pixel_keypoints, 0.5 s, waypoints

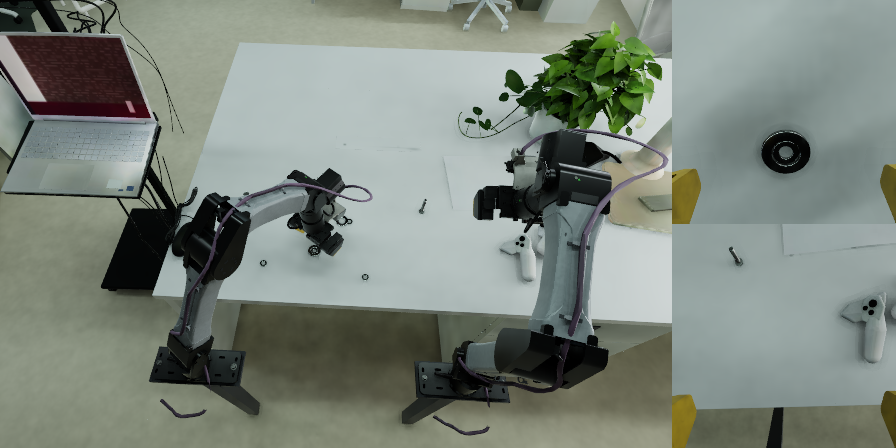R 354 -29 767, 3 10 99, 100 5 -3, 94. L -53 42 1027, 6 48 87, 77 54 -35, 94. Camera 935, 1 -55 -83

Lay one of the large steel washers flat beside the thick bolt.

L475490500496540499464506499
